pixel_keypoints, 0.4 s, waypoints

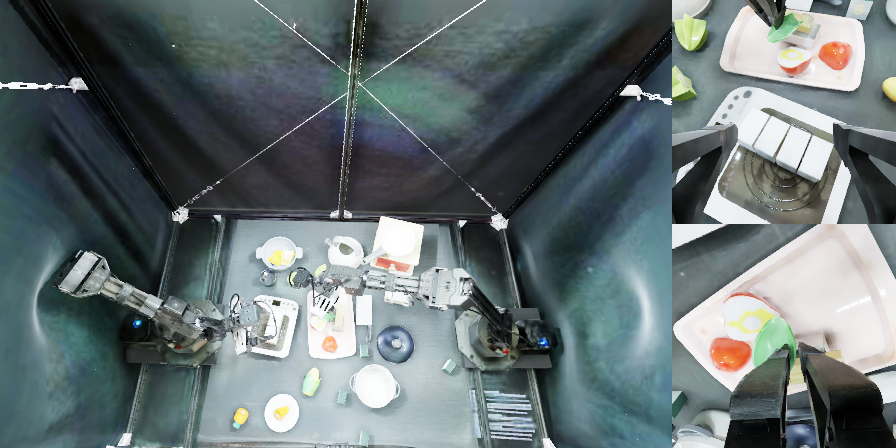R -27 271 1204, -9 60 80, 44 -70 57, 4. L -203 293 1110, 70 13 70, 25 87 -42, 65. Camera 1259, 3 -45 -89

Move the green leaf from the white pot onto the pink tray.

R493586506488615507490610503 L395652500434670500429628500
